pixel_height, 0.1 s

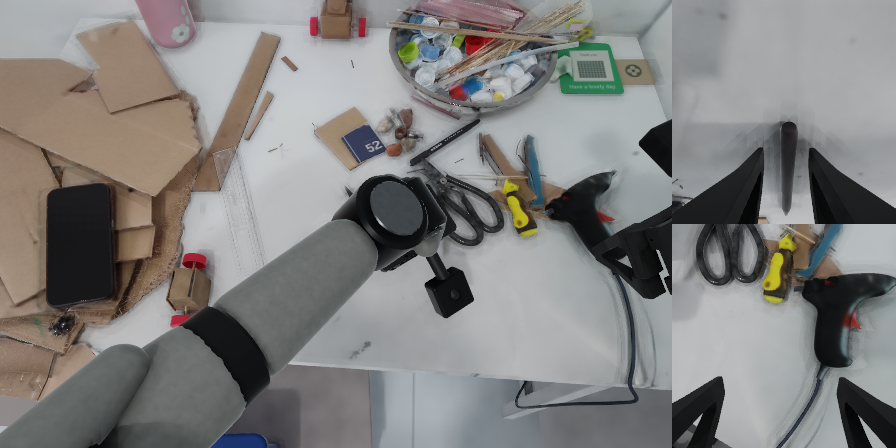R 292 442 212, -21 88 43, 90 0 44, 71. L 55 557 267, -13 97 23, -86 1 -52, 28. Camera 575, -3 88 47, 100 3 0

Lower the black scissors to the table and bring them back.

R631240134500500500501 L390246014500501501478
